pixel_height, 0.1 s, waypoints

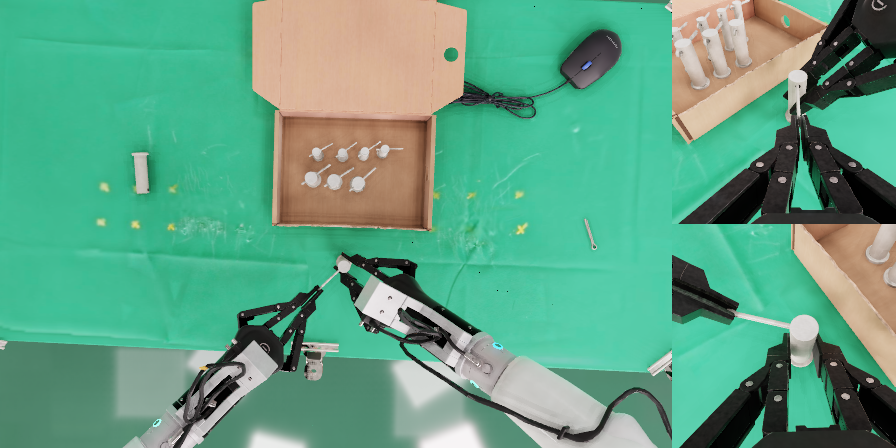R 1 842 -97, -63 68 37, 50 0 86, 19. L -45 810 -137, 65 44 62, 69 0 -73, 3. Camera 871, -1 100 -4, 100 1 0

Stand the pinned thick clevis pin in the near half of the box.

R345264028500499500481 L322286061499501501497
